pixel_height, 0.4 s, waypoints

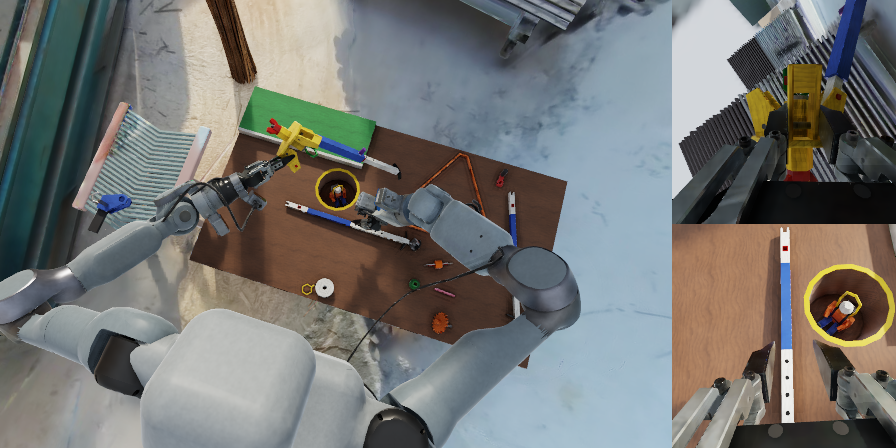R 57 1300 341, -53 83 16, 28 0 96, 35. L -108 1078 427, 88 -4 48, -25 82 52, 22. Camera 1541, 0 97 24, 100 0 0

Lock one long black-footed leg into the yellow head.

R348221191497505489501 L290157463500500500478
